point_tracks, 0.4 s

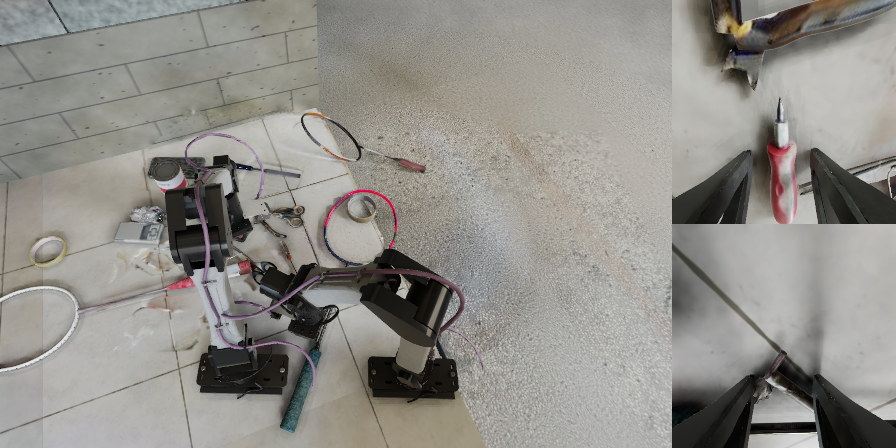R -60 246 968, -1 52 86, 34 -80 49, 39. L -267 24 1095, -2 52 85, 50 75 -44, 39. Camera 970, 2 -51 -86
0: (308.7, 308.7, 0.865)
1: (306.6, 336.8, 0.953)
2: (315.6, 314.2, 0.982)
10: (229.5, 208.4, 0.993)
11: (242.9, 240.9, 1.082)
12: (234.6, 224.6, 1.109)

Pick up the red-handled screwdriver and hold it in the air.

0: (306.2, 308.0, 0.864)
1: (307.7, 328.4, 0.962)
2: (310.8, 320.7, 0.971)
10: (228.9, 207.2, 0.988)
11: (239.6, 234.4, 1.086)
12: (236.8, 228.9, 1.095)
